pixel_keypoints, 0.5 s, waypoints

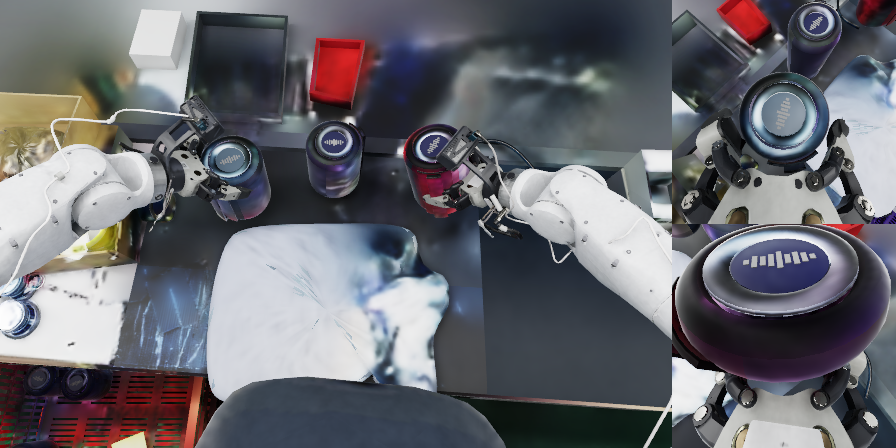R 202 -93 858, -58 -26 77, 63 -74 22, 114. L -191 -101 807, 58 -21 78, 64 72 -28, 117. Camera 912, 0 -36 -93

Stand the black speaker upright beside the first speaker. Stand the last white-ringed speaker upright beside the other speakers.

R627433559559427536593375530 L367372541436397540405339528
